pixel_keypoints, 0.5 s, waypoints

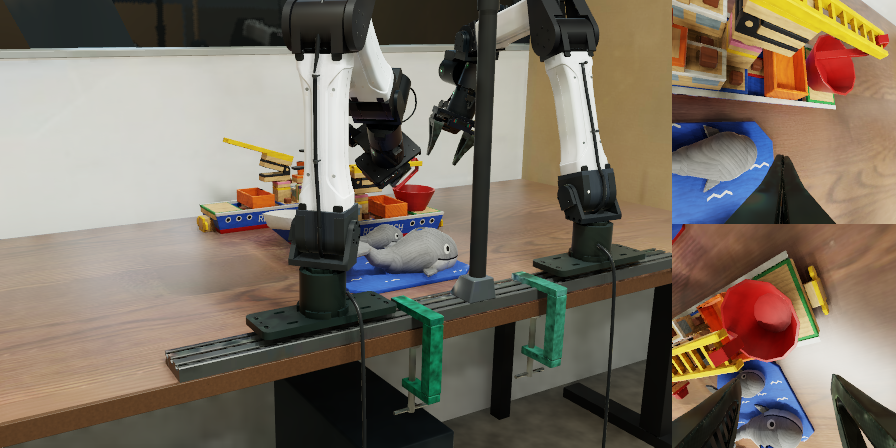R 223 -144 1458, -35 91 21, 94 33 13, 56. L 103 -81 1306, 14 46 88, 79 -59 18, 0. Camera 379, 0 -97 -24

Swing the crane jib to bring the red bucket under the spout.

R620301501582373486611389512 L530358449538422448533434443
